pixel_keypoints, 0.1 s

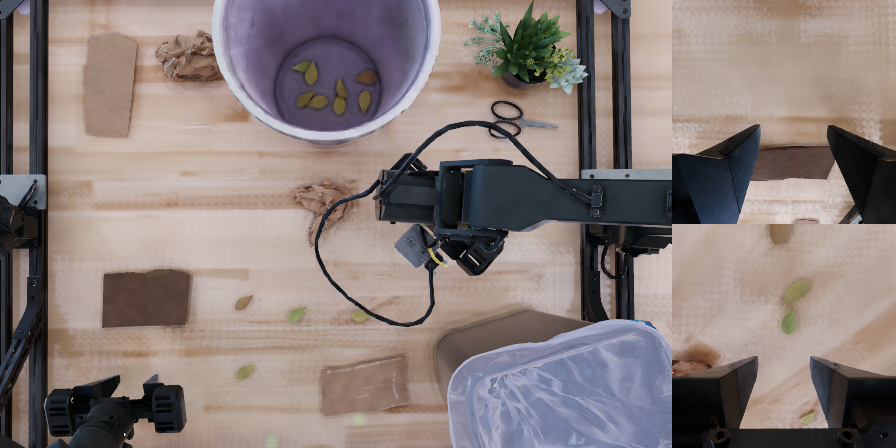R 131 -5 776, -11 12 99, 72 69 0, 44. L -296 232 794, -1 -26 97, -100 3 -1, 53. Camera 856, 1 -2 -100

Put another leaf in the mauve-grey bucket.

R616474522574470519608517518 L268811500278735500323733500
